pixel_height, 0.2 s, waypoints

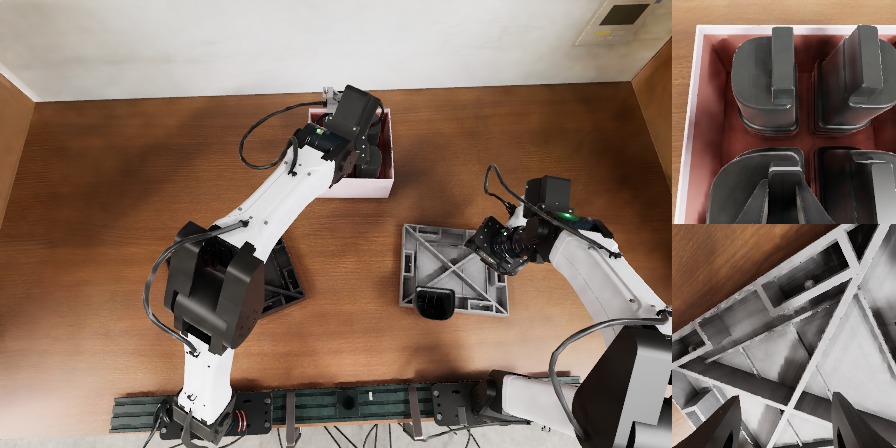R 283 719 229, -25 95 19, 77 31 -56, 42. L 2 638 437, 1 77 63, 100 0 -1, 11. Camera 794, -1 93 37, 100 1 0

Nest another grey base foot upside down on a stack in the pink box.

R477250075500501500499 L339144146498499501489
